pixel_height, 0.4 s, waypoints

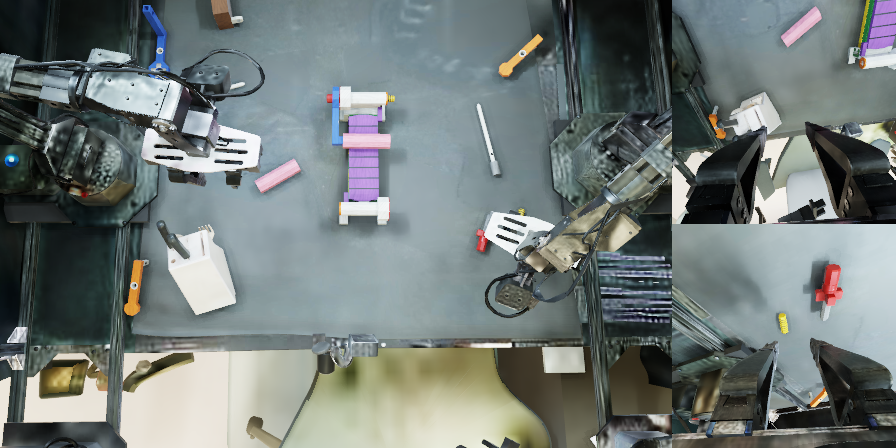R 313 963 171, 9 95 30, -93 -2 36, 32. L -180 792 212, 3 100 -8, 100 -4 -8, 39. Camera 1039, -1 98 18, 100 1 0

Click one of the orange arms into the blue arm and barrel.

R523231059503494496501 L182216235506503502501
